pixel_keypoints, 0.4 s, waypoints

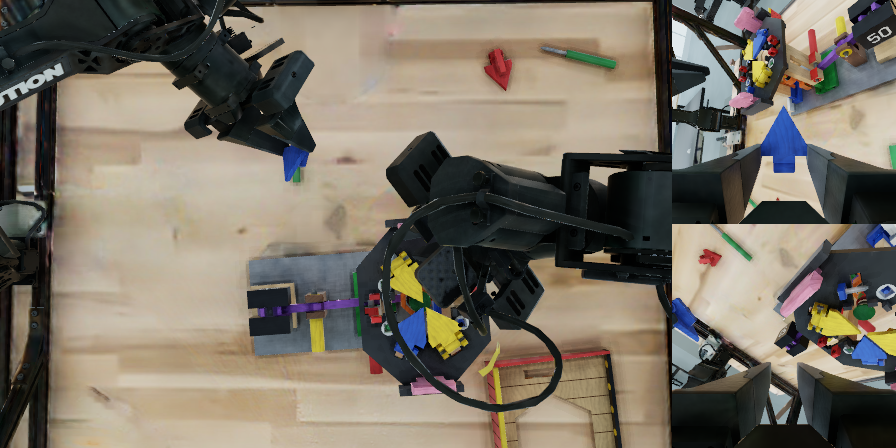R 78 17 608, -53 13 84, 60 76 26, 20. L -45 -82 665, 66 57 49, -62 5 78, 38. Camera 870, -3 -5 -100

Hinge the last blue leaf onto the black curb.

R570503524487441514517478533 L372268500453386479464382523
